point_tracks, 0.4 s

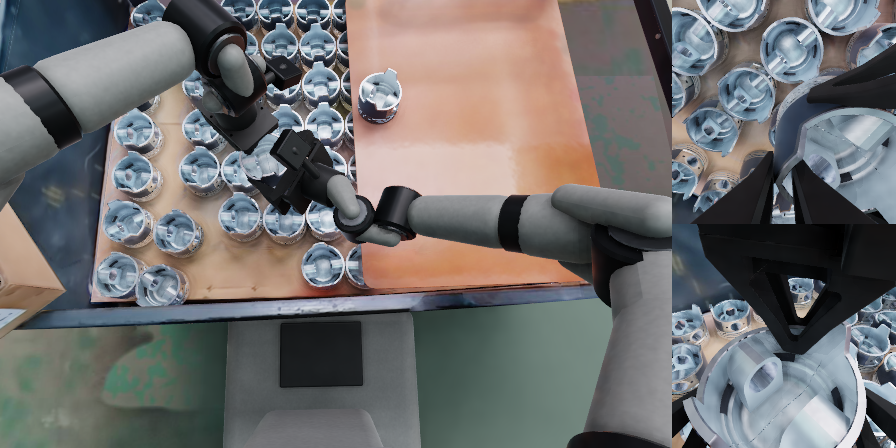R -111 -102 638, -83 -38 41, 48 -85 19, 81. L -138 -132 624, -2 25 97, 72 67 -16, 11. Camera 810, 2 -23 -97
0: (328.2, 186.8, 0.589)
1: (251.7, 187.6, 0.629)
2: (283.7, 137.0, 0.648)
10: (231.5, 100.3, 0.508)
11: (256.2, 148.0, 0.622)
12: (242.9, 135.6, 0.627)

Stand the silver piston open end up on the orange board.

0: (327.6, 187.8, 0.591)
1: (253.5, 185.7, 0.632)
2: (281.5, 141.5, 0.650)
10: (231.2, 99.9, 0.508)
11: (259.0, 150.4, 0.620)
12: (239.6, 132.4, 0.627)
